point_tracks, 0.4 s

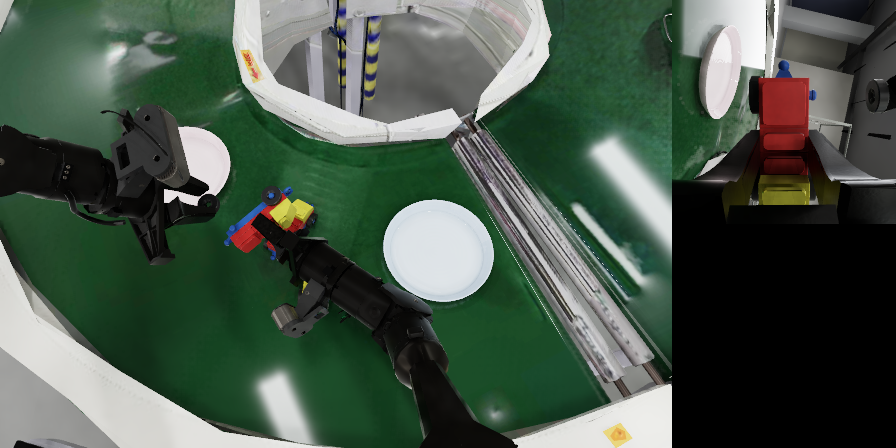R -101 2 664, -79 -51 34, -20 -30 -93, 31. L -162 -27 592, 57 8 82, -32 -90 31, 27. Camera 748, -1 -43 -90
0: (330.8, 273.0, 0.624)
1: (269.1, 230.9, 0.688)
2: (256.4, 219.9, 0.640)
10: (113.1, 188.1, 0.493)
11: (200.8, 185.4, 0.599)
12: (209.5, 218.8, 0.585)

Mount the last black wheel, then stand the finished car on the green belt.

0: (330.8, 273.1, 0.624)
1: (265.5, 227.8, 0.674)
2: (260.5, 223.5, 0.655)
10: (140.7, 208.2, 0.523)
11: (223.6, 213.7, 0.623)
12: (226.8, 227.6, 0.616)
